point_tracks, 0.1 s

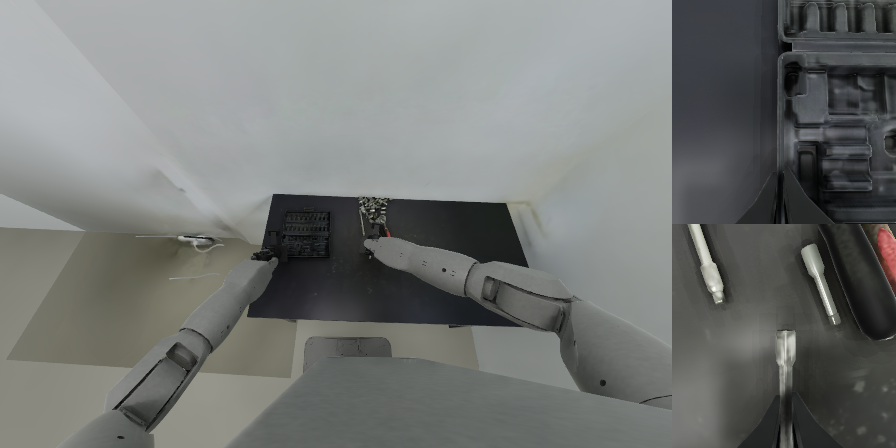R 159 106 1002, 10 14 99, 97 19 -13, 7. L -251 114 1013, 2 -9 100, 100 0 -2, 4. Base. Head 0 63. Camera 976, -1 -46 -89
0: (373.6, 246.7, 0.884)
1: (368.8, 247.2, 1.004)
2: (374.8, 248.4, 1.000)
10: (272.2, 255.5, 0.893)
11: (282.8, 249.4, 1.013)
12: (277.5, 249.4, 1.013)
base: (0.000, 0.000, 0.000)
head: (0.000, 1.093)

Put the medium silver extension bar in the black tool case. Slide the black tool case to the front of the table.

0: (373.6, 246.6, 0.877)
1: (369.4, 247.5, 0.996)
2: (374.0, 248.3, 0.994)
10: (271.8, 256.0, 0.893)
11: (281.9, 250.1, 1.012)
12: (277.5, 250.1, 1.013)
base: (0.000, 0.000, 0.001)
